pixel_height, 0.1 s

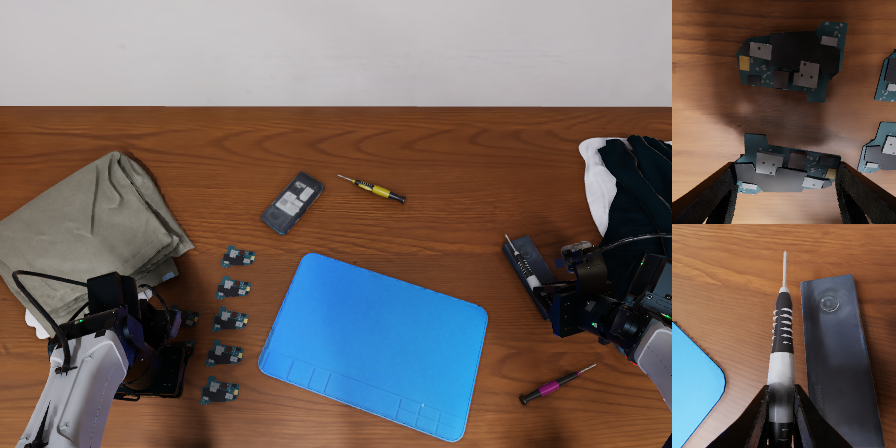R 336 765 292, -36 72 60, 93 21 30, 15. L -271 798 158, -1 100 1, 100 1 -3, 58. Camera 837, 0 88 48, 100 0 0

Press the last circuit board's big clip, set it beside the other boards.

R559280085511495488485 L166388023497499497490
